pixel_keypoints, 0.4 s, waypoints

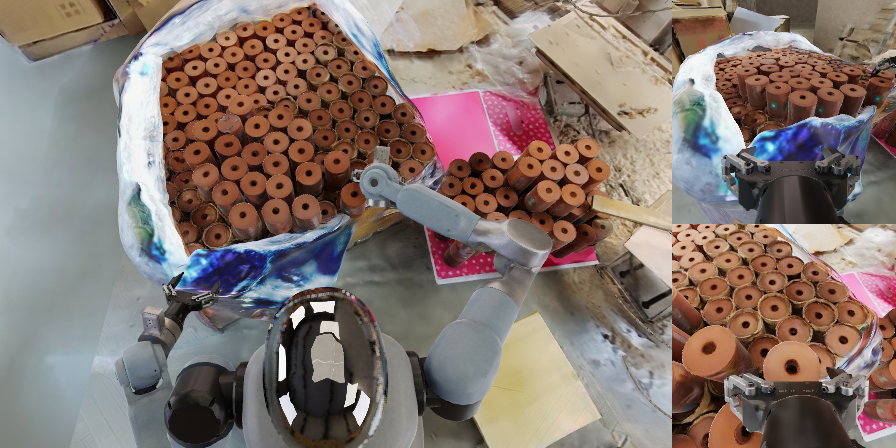R 126 -150 1290, 6 -16 99, 99 12 -4, 104. L -364 140 1106, 17 -54 82, 98 17 -9, 104. Camera 1653, 0 -36 -93

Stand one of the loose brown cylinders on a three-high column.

R540431501526426500552431502
